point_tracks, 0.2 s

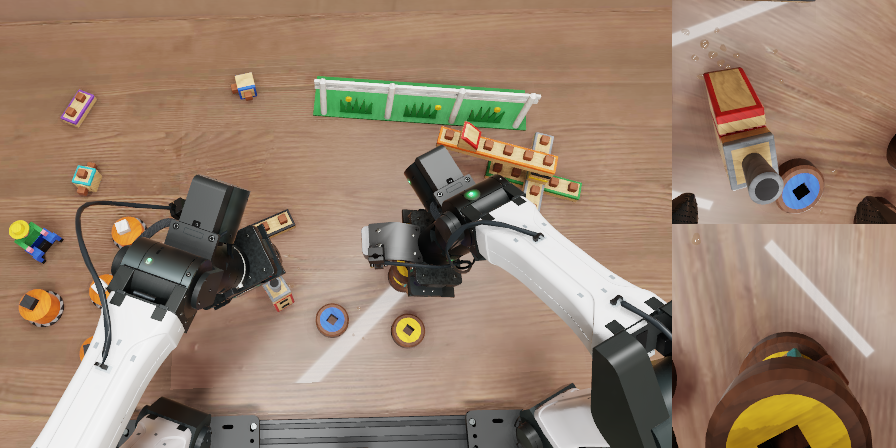R 113 60 853, -25 33 91, -3 -94 33, 78. L -106 56 763, 25 3 97, 86 -47 -21, 58. Camera 903, 0 -33 -94
0: (446.0, 239.6, 0.743)
1: (414.3, 296.3, 0.836)
2: (409.3, 233.3, 0.869)
10: (215.7, 269.8, 0.647)
11: (281.1, 252.8, 0.755)
12: (232.8, 278.9, 0.771)

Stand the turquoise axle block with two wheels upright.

0: (451.5, 232.2, 0.727)
1: (416.6, 289.3, 0.821)
2: (412.3, 224.7, 0.852)
10: (215.7, 269.9, 0.647)
11: (281.1, 252.7, 0.755)
12: (232.8, 278.8, 0.771)
